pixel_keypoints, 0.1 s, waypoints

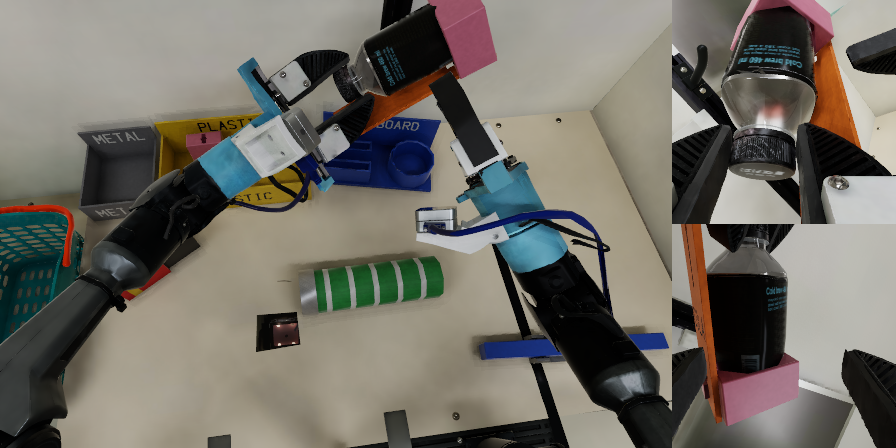R 117 -131 416, -48 -88 4, -31 13 -94, 91. L 18 -167 471, 79 -60 15, 52 77 36, 39. Camera 706, 2 -42 -91

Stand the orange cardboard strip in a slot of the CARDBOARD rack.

R662471524605346543597316542 L422374424514276368502254411
